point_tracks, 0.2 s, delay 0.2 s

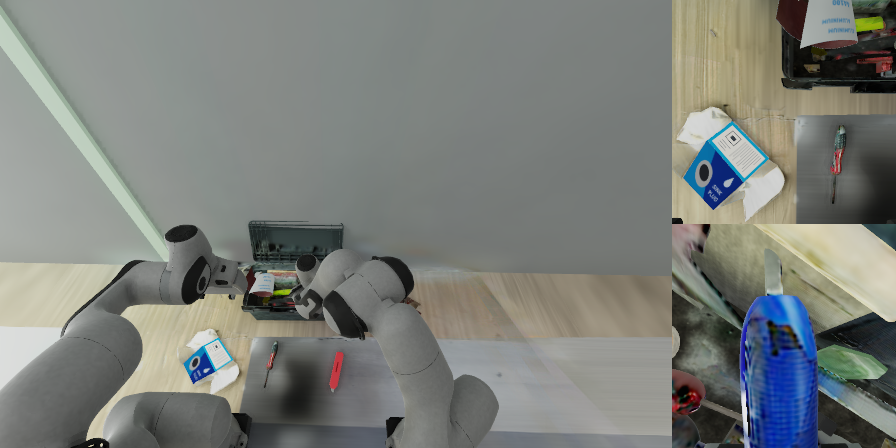R -88 275 1245, 5 51 86, 83 -50 25, 28. L -357 213 880, -1 69 73, 100 2 -1, 78. Camera 1204, 1 -66 -75
0: (311.8, 279.1, 1.142)
1: (310.4, 292.2, 1.239)
2: (320.0, 285.9, 1.251)
10: (203.9, 272.7, 0.793)
11: (232.9, 295.8, 0.880)
12: (200.4, 295.0, 0.881)

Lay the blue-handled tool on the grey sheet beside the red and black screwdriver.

0: (312.4, 277.8, 1.119)
1: (310.7, 293.8, 1.208)
2: (319.5, 288.1, 1.222)
